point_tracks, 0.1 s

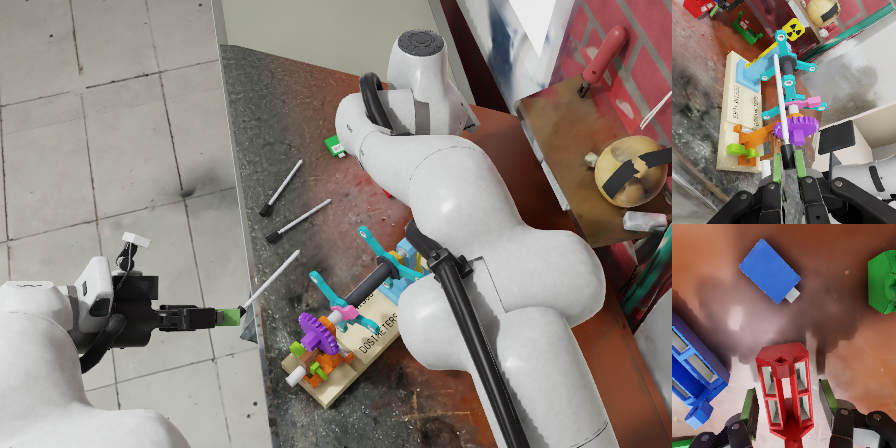R 125 -88 1431, 0 52 85, 44 77 -47, 60. L -149 130 1092, 90 4 43, 43 -7 -90, 13. Camera 1208, 0 -51 -86
0: (409.3, 135.8, 1.328)
1: (393.8, 160.2, 1.450)
2: (415.0, 192.5, 1.412)
10: (142.8, 318.6, 1.040)
11: (233.0, 317.7, 1.077)
12: (225.6, 316.8, 1.107)

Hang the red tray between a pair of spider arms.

0: (408.6, 137.5, 1.333)
1: (393.0, 161.5, 1.455)
2: (414.2, 193.9, 1.417)
10: (142.8, 318.5, 1.040)
11: (231.5, 317.3, 1.083)
12: (227.1, 316.8, 1.101)
